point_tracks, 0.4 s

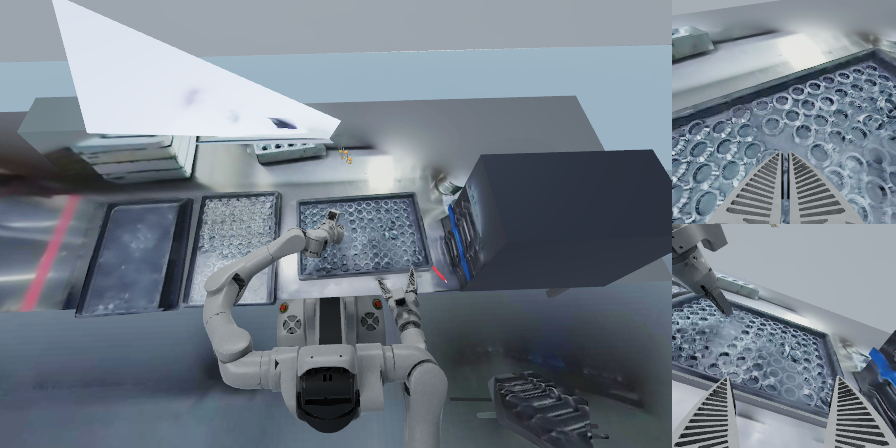R 222 189 1316, -6 -59 81, 93 -32 -17, 119. L 16 12 1487, 26 -15 95, 93 32 -20, 5. Camera 1401, 0 -49 -87
0: (402.0, 299.1, 1.219)
1: (377.7, 280.2, 1.328)
2: (413.4, 269.1, 1.304)
10: (332.1, 231.8, 1.373)
11: (342.7, 227.8, 1.485)
12: (337.1, 225.9, 1.490)

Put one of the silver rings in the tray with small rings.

10: (306.6, 238.4, 1.333)
11: (318.9, 233.8, 1.445)
12: (314.5, 232.0, 1.449)
